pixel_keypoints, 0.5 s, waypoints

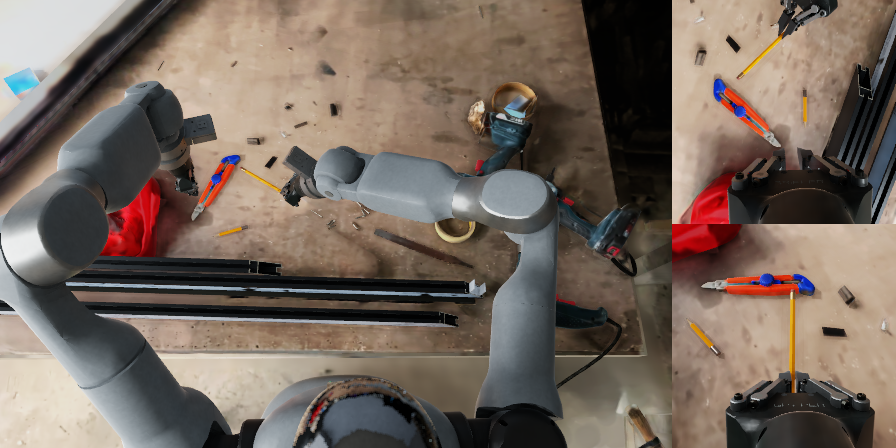R -128 -78 1309, -45 5 89, 47 -83 29, 6. L -297 -72 1151, 0 33 94, 29 90 -32, 17. Camera 1257, 1 -33 -94

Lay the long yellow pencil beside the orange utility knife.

R464445501442458502447448501 L345413500362463499358436501
